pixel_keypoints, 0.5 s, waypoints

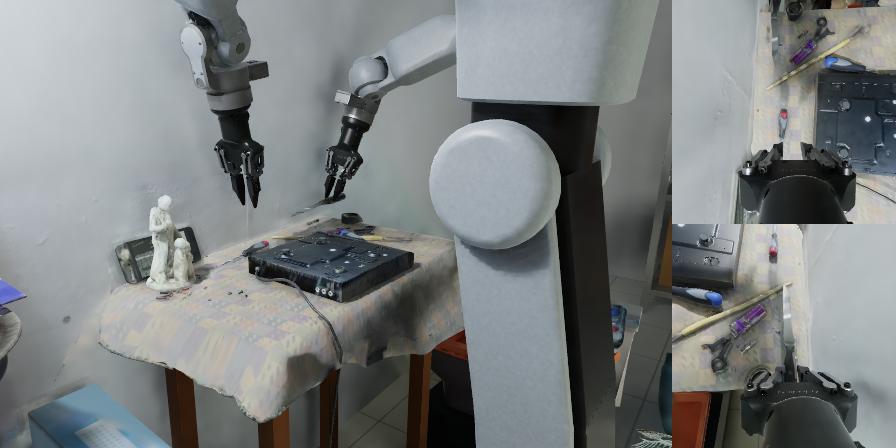R -13 -63 1294, -32 94 8, -80 -32 51, 19. L -160 -43 1005, 10 87 49, 83 20 -52, 27. Camera 352, 0 -96 -27

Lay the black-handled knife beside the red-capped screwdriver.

R466399398452481401444476397 L375345308405449348373446331
